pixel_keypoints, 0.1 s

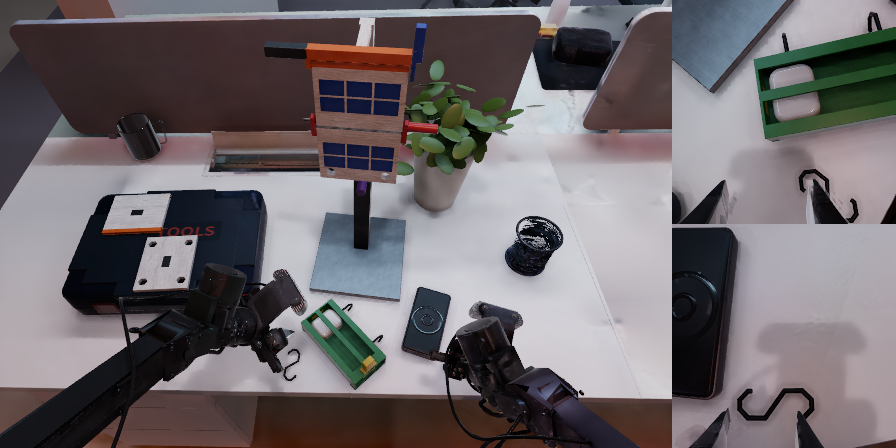R 233 230 748, 7 6 100, 96 27 -8, 30. L -93 173 757, 50 14 85, 53 73 -43, 33. Camera 815, -3 -61 -79

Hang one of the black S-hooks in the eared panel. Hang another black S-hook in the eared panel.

R657739501627707501653717498 L399668527449685526435653525
